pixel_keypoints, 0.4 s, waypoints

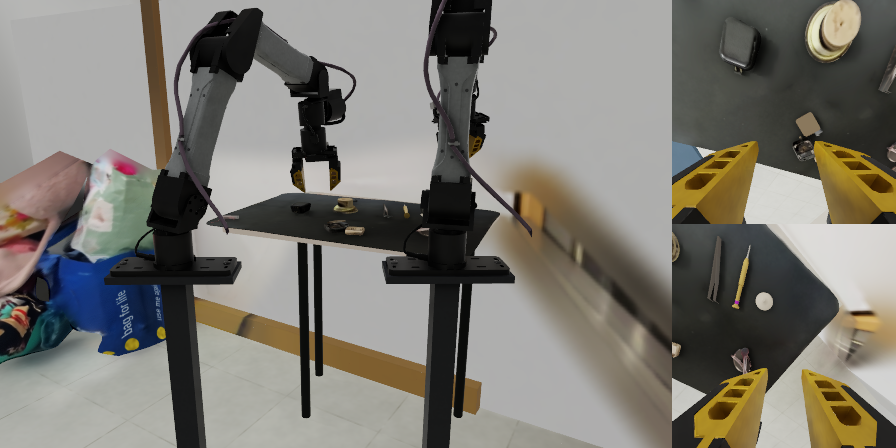R 277 -156 1128, 7 88 48, 96 -18 19, 34. L -43 -88 1162, 6 93 35, 100 -5 -3, 56. Camera 312, 0 -96 -27

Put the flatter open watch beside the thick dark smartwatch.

R625318500611399500634394501 L492374449511451461482460438
